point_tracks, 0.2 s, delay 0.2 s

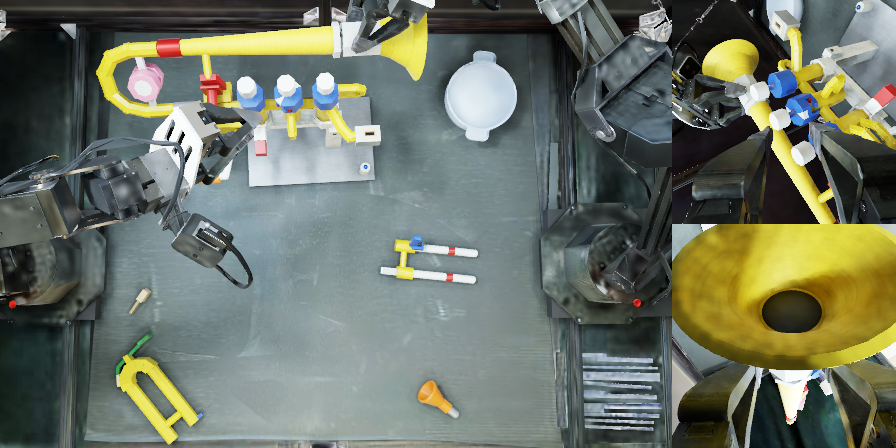R 26 -241 611, -41 50 76, 10 85 -51, 41. L -100 -109 556, 68 -40 61, -49 38 79, 29. Camera 857, 2 -8 -100
0: (406.3, -58.1, 0.520)
1: (353.7, 16.8, 0.627)
2: (359.4, 48.4, 0.596)
10: (152.4, 161.9, 0.482)
11: (241.2, 139.2, 0.575)
12: (256.0, 116.6, 0.537)

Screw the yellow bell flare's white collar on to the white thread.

0: (407.4, -58.5, 0.519)
1: (353.9, 13.5, 0.629)
2: (360.8, 51.8, 0.591)
10: (152.5, 161.9, 0.483)
11: (241.2, 139.4, 0.576)
12: (256.1, 116.5, 0.537)
